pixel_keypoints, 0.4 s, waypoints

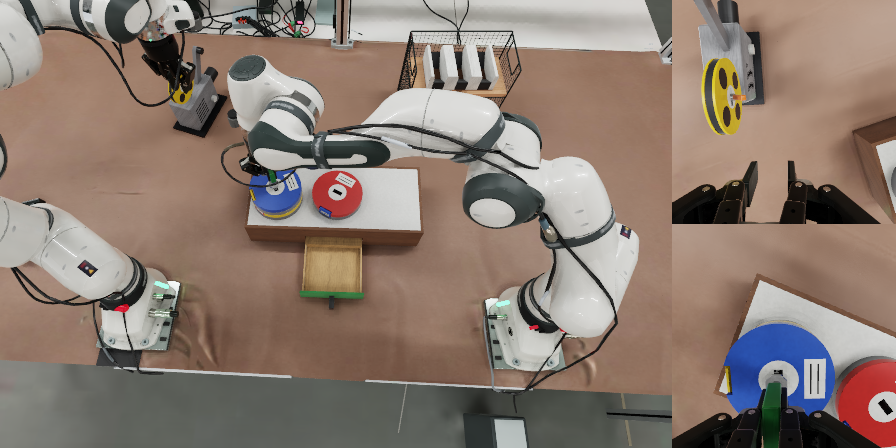R -165 -125 1024, 0 44 90, 93 -33 16, 14. L -407 -359 1045, -1 41 91, 93 34 -14, 32. Camera 1116, 1 -40 -92

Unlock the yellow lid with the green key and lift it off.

R429386503433431504440427502 L328240500353299501338292500
